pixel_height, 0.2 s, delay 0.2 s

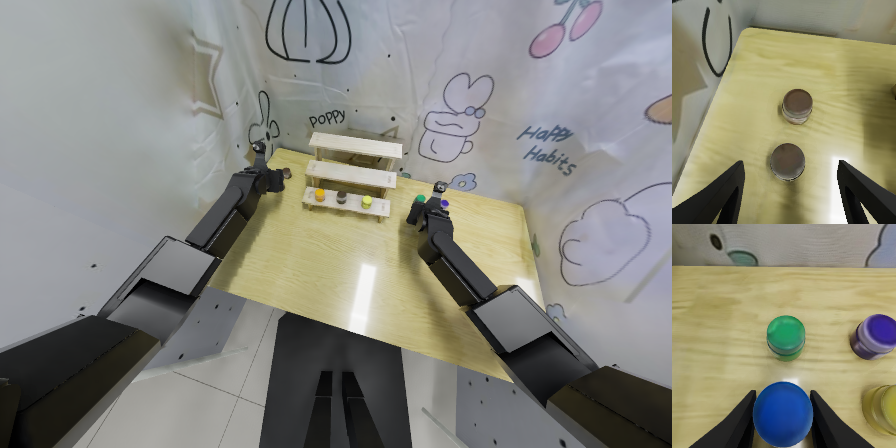R 293 525 346, 22 63 74, 96 0 -29, 34. L -206 486 449, 9 64 77, 99 0 -12, 59. Base. Camera 573, 1 88 48, 100 -1 0

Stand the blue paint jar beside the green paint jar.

R419213025499501500494 L273176086500500500501 B500500500
